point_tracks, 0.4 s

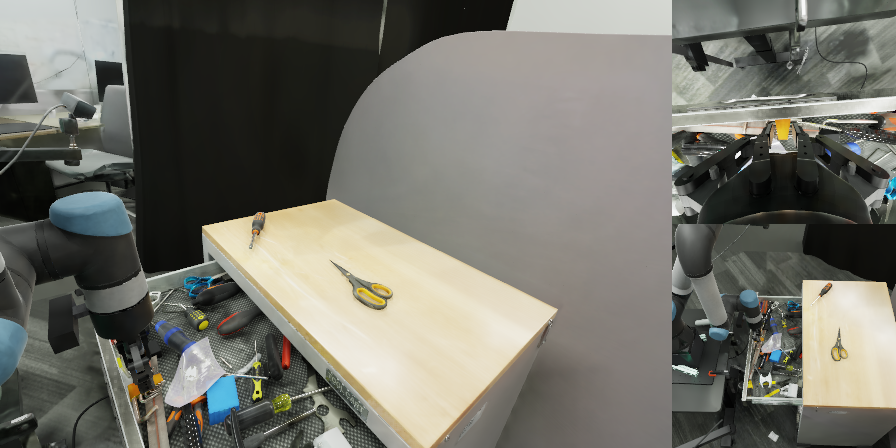R -314 243 537, -2 90 43, -60 -36 71, 30. Camera 390, 9 -91 -41
0: (124.5, 315.8, 0.485)
1: (146.1, 384.4, 0.519)
2: (140.4, 363.3, 0.555)

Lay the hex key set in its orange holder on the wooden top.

0: (125.2, 317.5, 0.487)
1: (147.0, 385.6, 0.521)
2: (141.2, 364.7, 0.557)
